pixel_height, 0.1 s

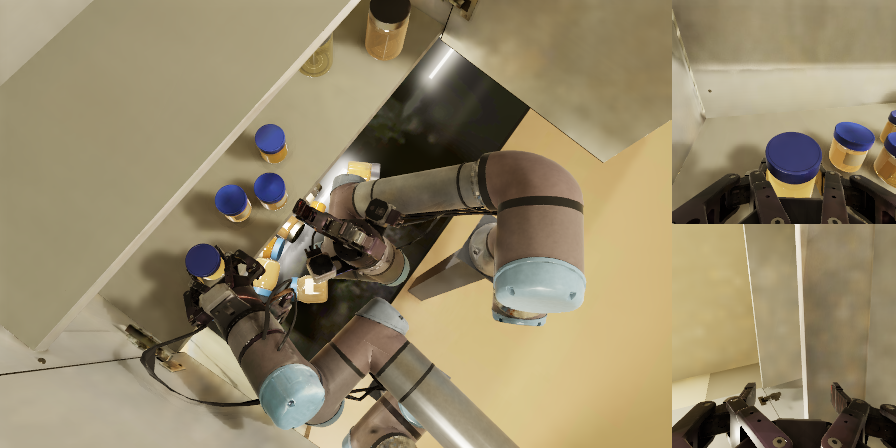R -24 601 164, -46 -88 11, -76 45 47, 87. L -220 738 118, -56 50 66, 76 -1 65, 53. Camera 1420, 0 97 25, 100 0 0

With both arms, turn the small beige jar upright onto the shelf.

R318216819500500500501 L207264680500500500460
